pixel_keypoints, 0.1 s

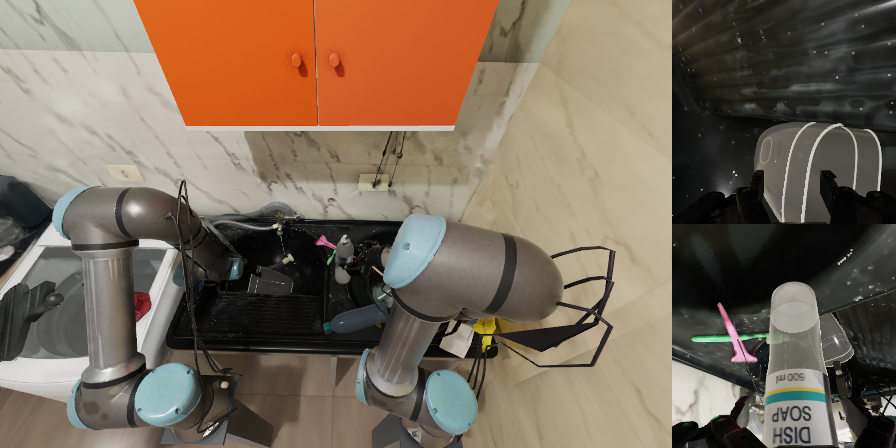R 42 119 993, -71 6 70, -52 63 -58, 87. L -346 226 1176, 63 52 57, -78 41 47, 55. Camera 971, 2 -67 -75

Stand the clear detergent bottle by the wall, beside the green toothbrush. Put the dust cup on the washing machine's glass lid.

R536549503515539491505558515 L397561504418582495423578512
